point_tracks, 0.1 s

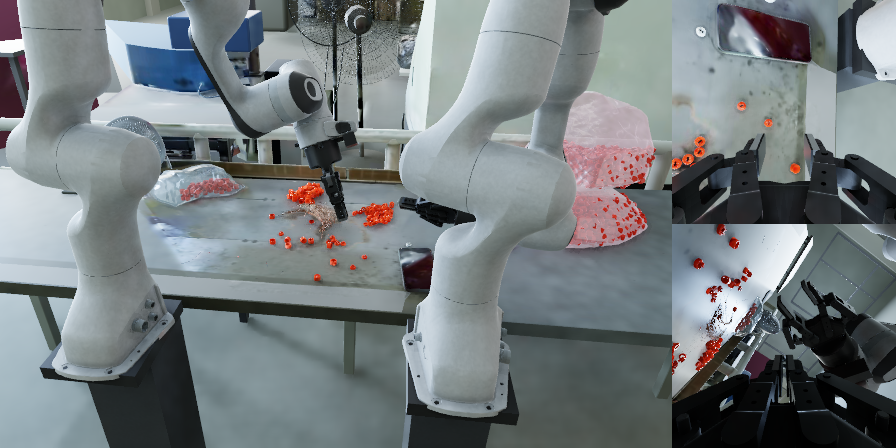R 159 -44 1111, -93 -19 32, -21 -44 -87, 4. L 12 -26 1115, 30 95 9, -6 11 -99, 36. Camera 666, 0 -87 -50
0: (463.9, 214.3, 1.073)
1: (409.1, 206.6, 1.122)
2: (408.2, 201.4, 1.101)
10: (325.0, 159.5, 1.104)
11: (340.8, 213.1, 1.087)
12: (342.0, 210.9, 1.142)

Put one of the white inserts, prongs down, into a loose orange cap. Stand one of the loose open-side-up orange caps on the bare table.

0: (463.9, 214.2, 1.073)
1: (409.0, 206.1, 1.120)
2: (408.3, 201.8, 1.103)
10: (325.8, 159.8, 1.140)
11: (358.3, 198.9, 1.099)
12: (357.0, 204.1, 1.138)
